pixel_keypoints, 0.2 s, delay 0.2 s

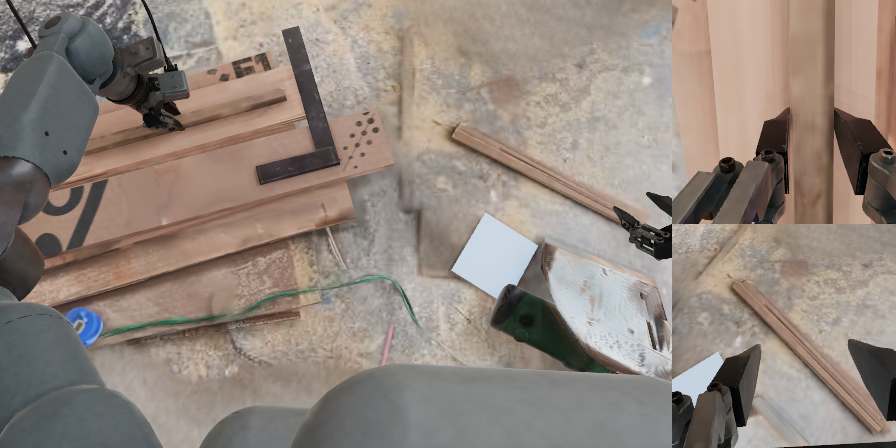R 470 -32 999, -30 -52 80, 92 -37 10, 59. L -287 -188 1162, 25 18 95, 27 93 -24, 26. Camera 1191, 0 -25 -97

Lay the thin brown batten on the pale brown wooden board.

R851535501774488501821458501 L307313508343355510341341504
